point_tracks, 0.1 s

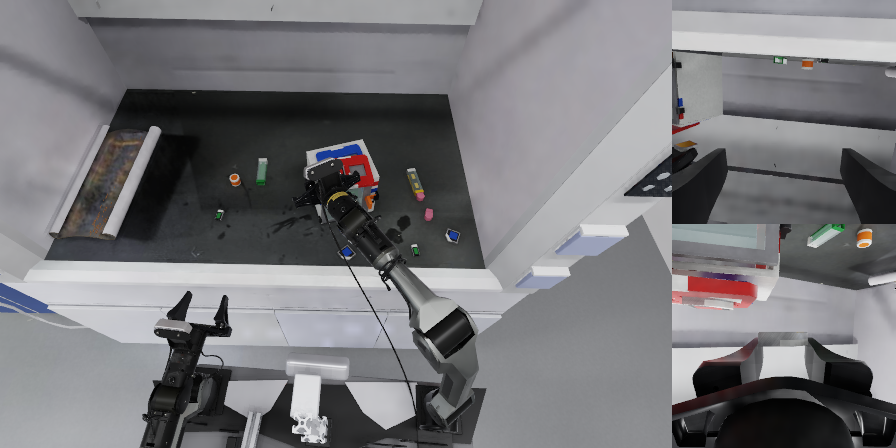R -50 -118 886, -41 -54 73, -89 40 -20, 37. L -312 181 877, 13 -81 57, -99 -8 11, 86. Camera 940, 1 -51 -86
0: (335.8, 199.7, 0.798)
1: (326.2, 171.0, 0.892)
2: (304.8, 179.8, 0.880)
10: (188.2, 349.6, 0.809)
11: (185.6, 296.9, 0.883)
12: (227.4, 301.6, 0.871)

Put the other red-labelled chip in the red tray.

0: (345.4, 194.6, 0.796)
1: (331.5, 168.1, 0.887)
2: (323.9, 170.7, 0.884)
